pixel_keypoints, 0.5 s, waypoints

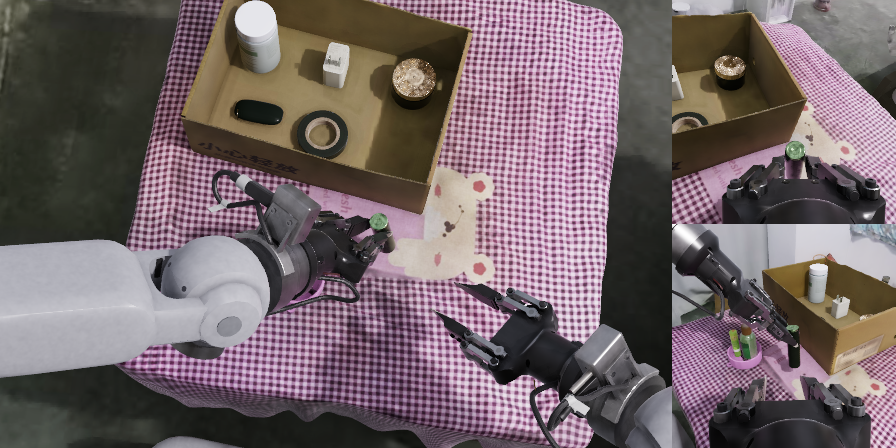R 123 83 1075, -63 -35 69, 67 -71 24, 38. L 49 6 1136, 54 -18 82, 75 56 -37, 21. Camera 1172, 0 -30 -95

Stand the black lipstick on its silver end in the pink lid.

R692734509580661466615612487 L419568478526545441511536451
